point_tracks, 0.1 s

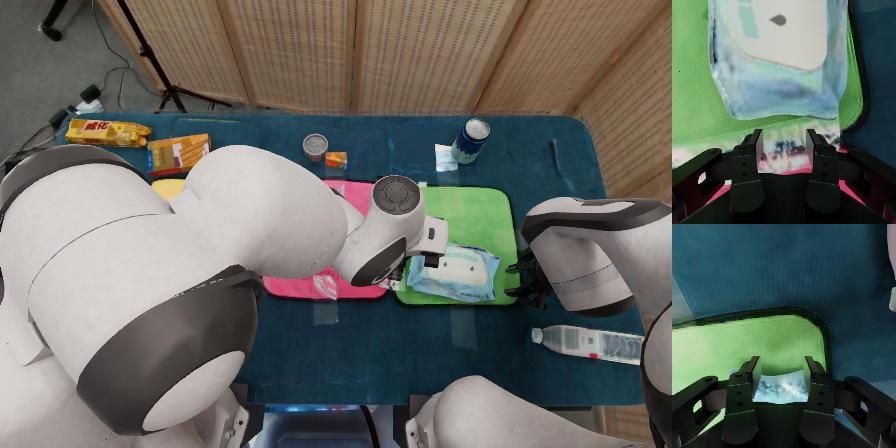R 384 123 846, -26 28 92, -20 92 -34, 40. L 141 79 866, 16 37 91, -20 92 -34, 40. Camera 880, 0 -34 -94
0: (556.8, 271.5, 0.735)
1: (514.0, 267.6, 0.856)
2: (512.7, 294.3, 0.836)
10: (398.8, 241.8, 0.757)
11: (397.8, 272.7, 0.856)
12: (401.6, 247.2, 0.876)

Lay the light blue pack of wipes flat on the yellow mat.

0: (553.2, 271.8, 0.745)
1: (511.4, 267.8, 0.866)
2: (510.1, 294.2, 0.846)
10: (400.4, 243.4, 0.767)
11: (399.4, 273.7, 0.866)
12: (403.1, 248.4, 0.886)
